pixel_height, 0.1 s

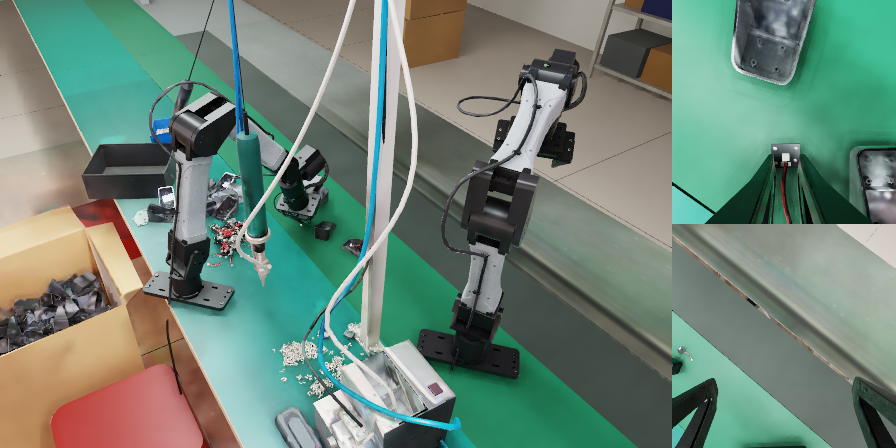R 392 553 941, 15 87 48, 95 1 -31, 98. L -80 868 1145, 15 92 37, 93 -1 -36, 19. Camera 882, 0 61 79, 100 0 0

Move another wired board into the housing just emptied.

R528157329 L305219015500500500510
